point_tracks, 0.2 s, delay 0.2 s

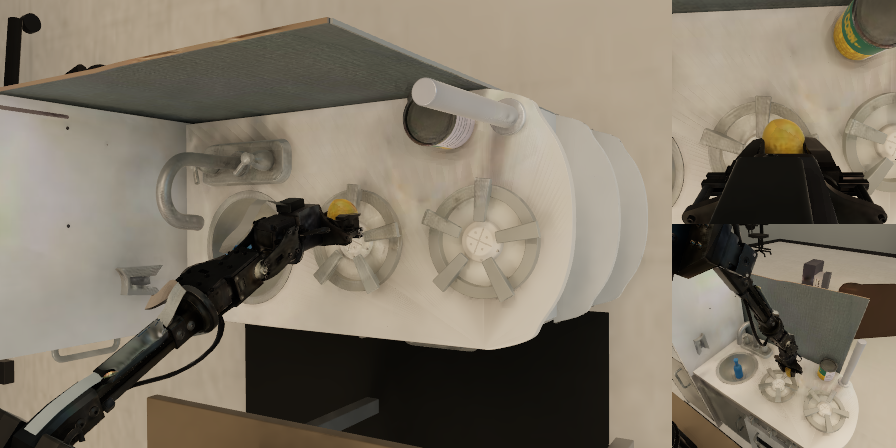R 5 -1 800, 58 -26 77, 81 6 -58, 32. Camera 748, -56 1 -83
0: (273.9, 254.0, 0.707)
1: (322.8, 222.1, 0.815)
2: (358.8, 224.6, 0.785)

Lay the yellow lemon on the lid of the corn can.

0: (291.1, 217.1, 0.666)
1: (354.2, 176.3, 0.758)
2: (369.1, 178.4, 0.746)
